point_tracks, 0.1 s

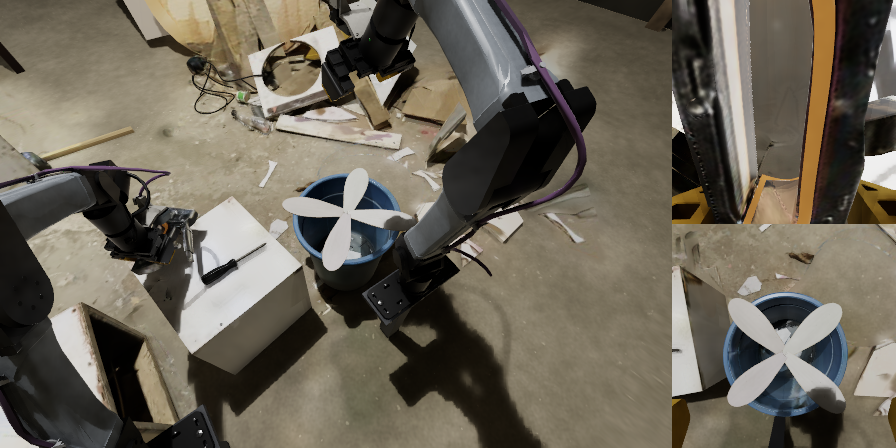R 41 -253 561, -26 17 95, 83 -46 31, 93. L -411 76 698, 0 56 83, 100 7 -5, 49. Camera 697, -1 -55 -84
0: (385.7, 33.2, 0.447)
1: (332.4, 94.1, 0.543)
2: (383.0, 73.7, 0.578)
10: (122.3, 228.5, 0.599)
11: (167.9, 259.0, 0.696)
12: (138.0, 256.8, 0.700)

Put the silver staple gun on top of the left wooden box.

10: (107.8, 244.3, 0.586)
11: (147.1, 272.6, 0.684)
12: (135.5, 271.9, 0.686)
